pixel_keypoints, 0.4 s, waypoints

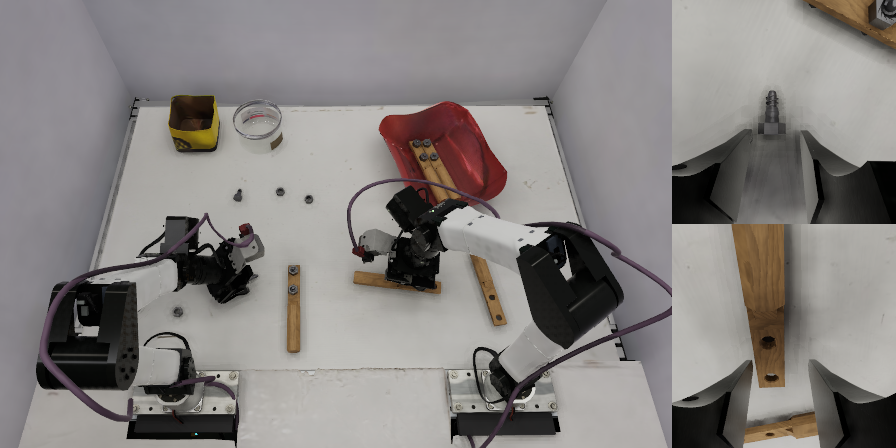R 182 113 1011, -15 45 88, 14 -87 47, 47. L -206 123 1029, 61 9 79, 46 77 -45, 42. Camera 978, 0 -49 -87

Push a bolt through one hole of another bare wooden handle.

R603555513585612508587565512 L359582503412602500401563503
